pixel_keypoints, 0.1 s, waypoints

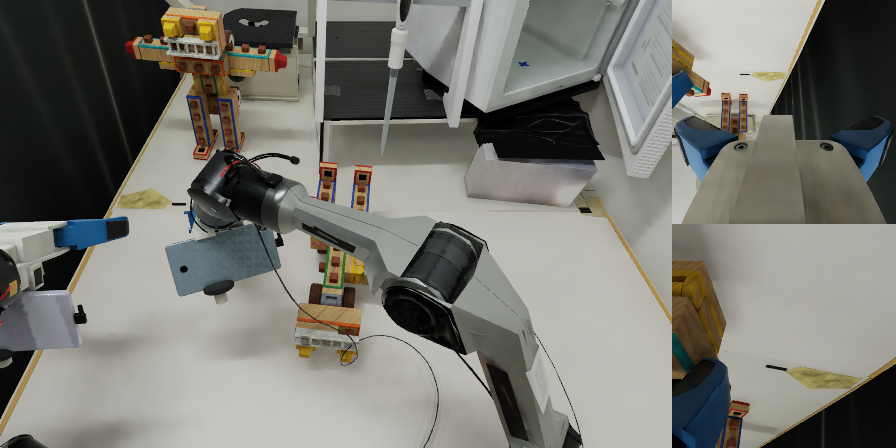R -209 2 791, -27 20 94, -92 24 -31, 29. L -375 6 633, -20 -14 97, -98 4 -19, 47. Camera 705, 5 -66 -75

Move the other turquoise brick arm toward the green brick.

R370494506378512501367517513 L186531501197508501255505502
